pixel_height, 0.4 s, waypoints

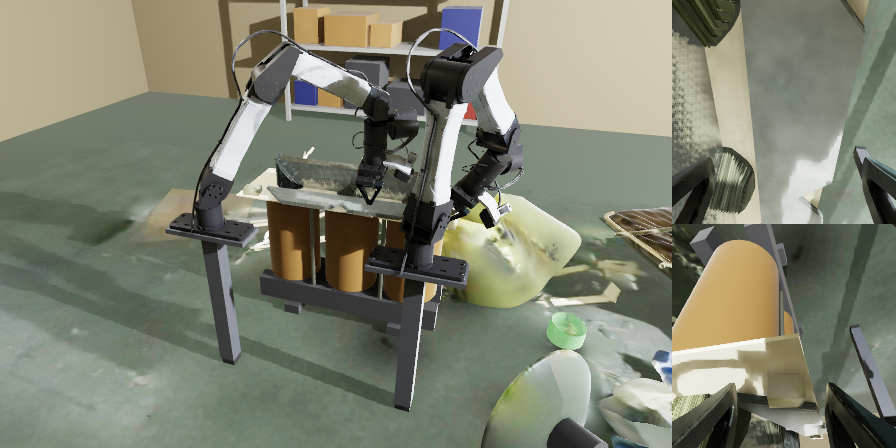R 283 536 1010, -41 88 24, -53 -2 -85, 58. L 100 506 1093, 3 99 15, -27 16 -95, 97. Camera 986, 0 49 87, 100 0 0

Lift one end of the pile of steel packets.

R449214450500500500501 L373201447499503501501
